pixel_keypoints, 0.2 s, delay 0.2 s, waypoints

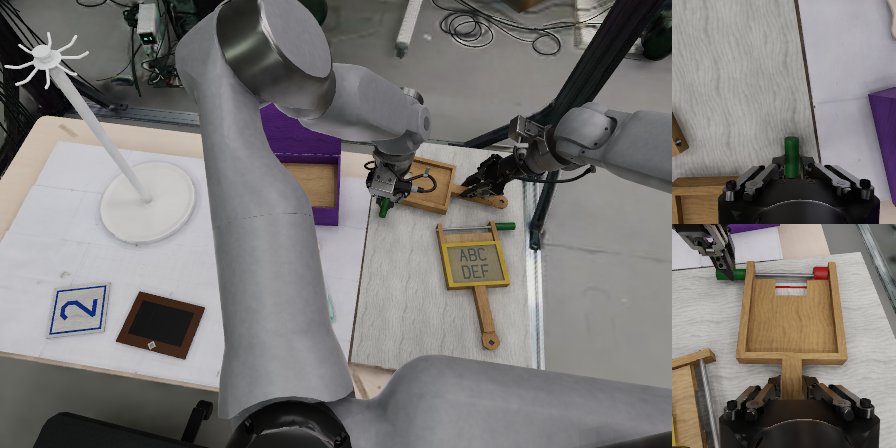R 285 -74 1000, -49 29 82, 26 -85 45, 22. L 109 -39 985, 2 42 91, -95 -27 14, 15. Camera 872, 0 -47 -88

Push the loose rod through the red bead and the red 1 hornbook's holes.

R667422500624458505625447495 L555427506546465505554468507
